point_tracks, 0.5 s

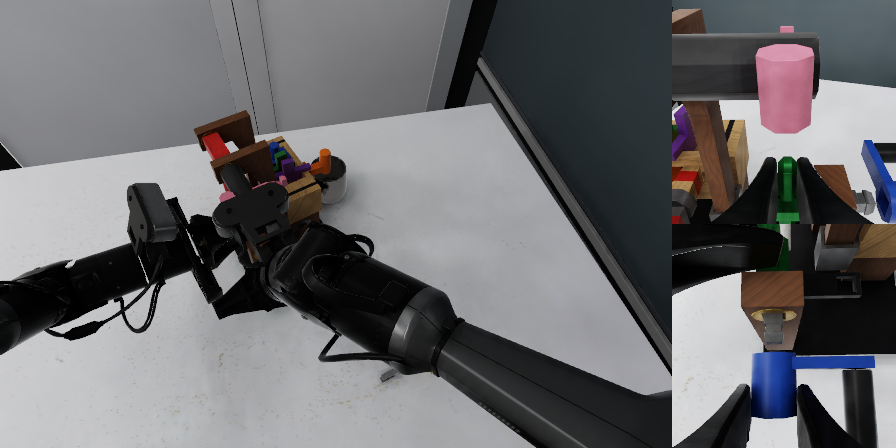R -75 67 522, -26 15 95, 86 -41 30, 22. L -126 6 551, 84 -33 43, 52 70 -49, 10. Camera 646, 0 -58 -81
0: (292.0, 273.4, 0.408)
1: (262.1, 283.8, 0.516)
2: (291.6, 269.2, 0.528)
10: (150.3, 260.7, 0.500)
11: (247.3, 236.2, 0.544)
12: (238.3, 220.5, 0.559)

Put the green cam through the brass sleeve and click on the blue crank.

0: (289.6, 270.4, 0.410)
1: (267.6, 276.8, 0.522)
2: (281.7, 269.9, 0.528)
10: (151.5, 262.0, 0.498)
11: (247.9, 236.5, 0.543)
12: (242.2, 225.7, 0.553)
